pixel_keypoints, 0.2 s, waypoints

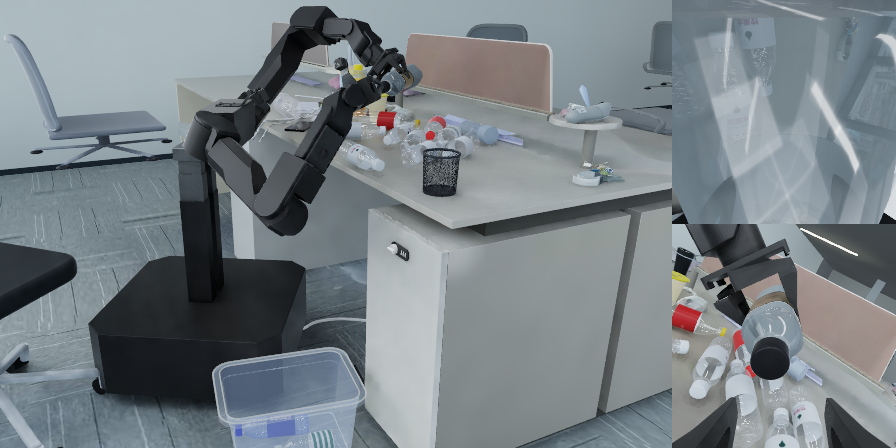R 100 -365 1665, 55 -37 75, 72 -25 -65, 50. L 191 -413 1798, 64 75 -19, 50 -59 -63, 54. Camera 1189, 0 -94 -34

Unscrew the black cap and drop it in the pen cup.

R513314500526308501547291498 L538247498572277500560301496
